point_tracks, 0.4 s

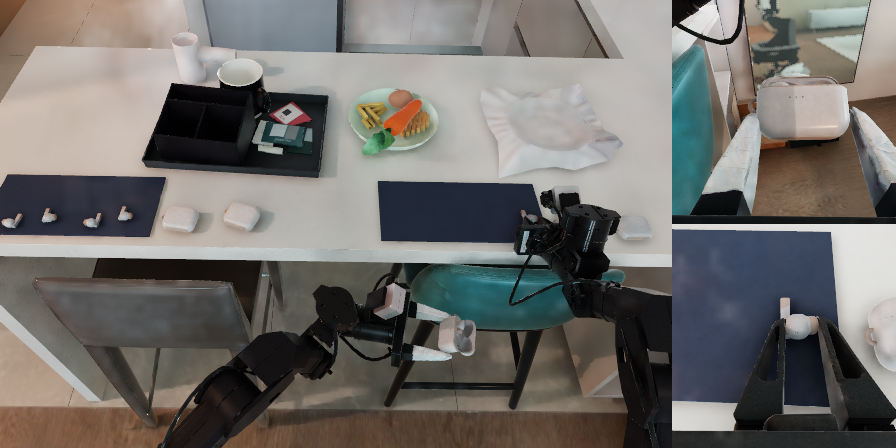R 365 -5 941, -5 -45 89, 100 -3 5, 23. L 175 178 812, 98 11 -18, -20 77 -60, 60. Camera 751, 2 -61 -79
0: (562.1, 253.5, 0.834)
1: (521.5, 221.6, 0.940)
2: (544.4, 221.0, 0.942)
10: (371.4, 324.0, 0.834)
11: (443.7, 358.4, 0.788)
12: (447.4, 313.5, 0.836)

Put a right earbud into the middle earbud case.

0: (564.4, 250.6, 0.826)
1: (529.6, 217.6, 0.932)
2: (540.3, 217.3, 0.932)
10: (371.5, 324.4, 0.832)
11: (445.1, 346.6, 0.798)
12: (446.8, 324.5, 0.821)
